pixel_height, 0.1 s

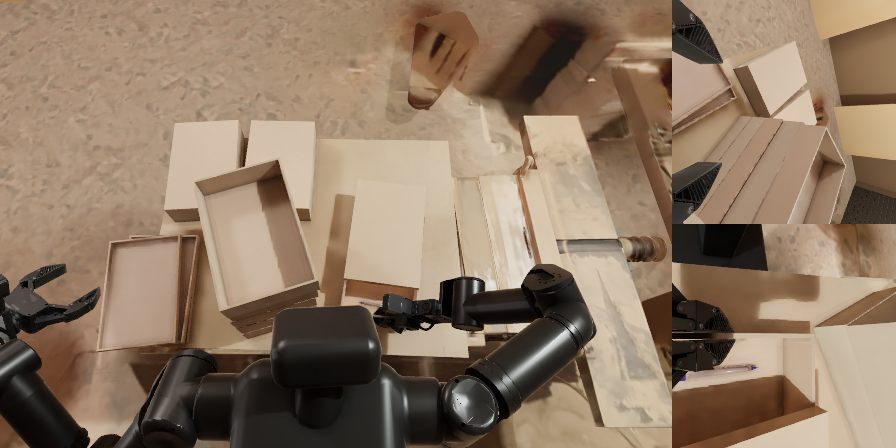R 116 1288 254, -57 82 9, 16 0 99, 6. L -576 914 277, 43 57 70, 86 -2 -51, 103. Camera 1341, -1 91 41, 100 1 0

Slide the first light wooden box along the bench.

R378323052500500500494
